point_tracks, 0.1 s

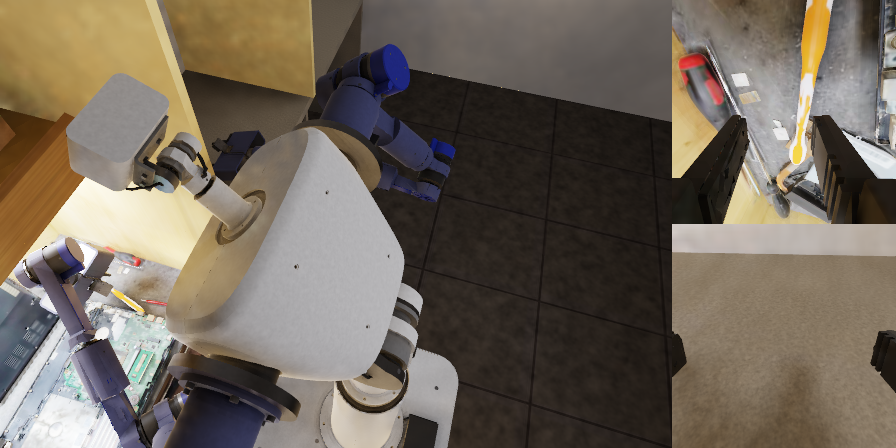R -355 -190 1316, -88 -4 48, 31 -80 51, 82. L -551 133 1101, -4 16 99, -48 86 -16, 28. Camera 1058, 0 -55 -83
0: (243.2, 155.5, 1.259)
1: (201.4, 170.1, 1.290)
2: (217.7, 143.5, 1.342)
10: (75.8, 278.1, 0.983)
11: (96.1, 289.5, 1.097)
12: (107.5, 271.7, 1.105)

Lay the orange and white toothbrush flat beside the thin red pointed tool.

0: (243.2, 155.6, 1.259)
1: (201.4, 170.1, 1.291)
2: (217.7, 143.5, 1.342)
10: (75.8, 278.2, 0.983)
11: (96.3, 289.2, 1.098)
12: (107.3, 272.1, 1.105)
